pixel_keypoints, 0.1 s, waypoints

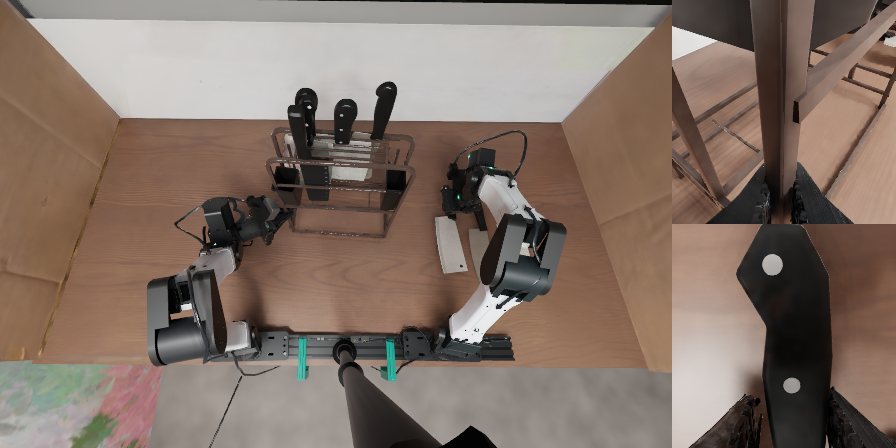R 348 -51 935, -3 19 98, 100 -3 4, 29. L -128 -31 826, 81 -38 45, 54 78 -31, 11. Camera 895, 1 -38 -93

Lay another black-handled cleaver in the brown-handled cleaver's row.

R630467522611485519616484517 L412511503455489506451480502
